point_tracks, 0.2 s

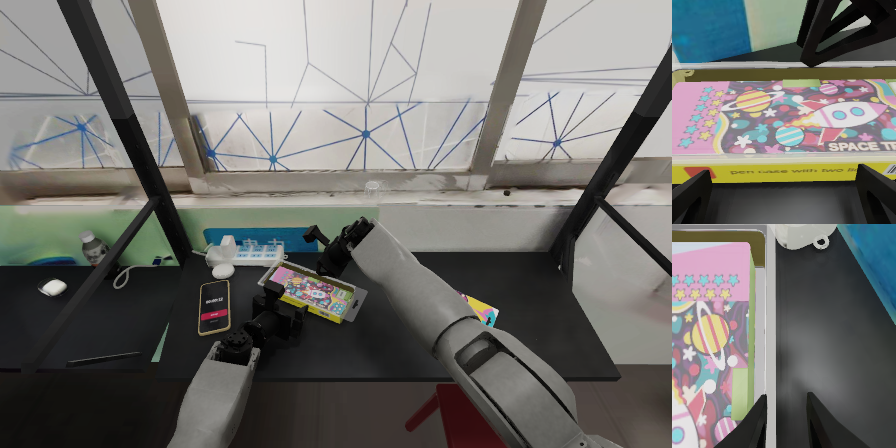R -39 124 921, -50 46 73, 44 -59 67, 24. L -118 205 858, 41 -27 87, 90 28 -34, 88. Base. Camera 747, -1 -76 -64
0: (344.4, 251.3, 0.833)
1: (318.1, 274.2, 0.906)
2: (325.6, 263.3, 0.936)
10: (262.4, 328.7, 0.753)
11: (308.6, 311.1, 0.840)
12: (273.0, 296.2, 0.876)
base: (0.000, 0.000, 0.000)

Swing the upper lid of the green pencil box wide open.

0: (344.4, 252.6, 0.832)
1: (318.3, 275.5, 0.905)
2: (325.8, 264.6, 0.935)
10: (262.4, 328.8, 0.754)
11: (308.6, 311.1, 0.840)
12: (273.0, 296.2, 0.876)
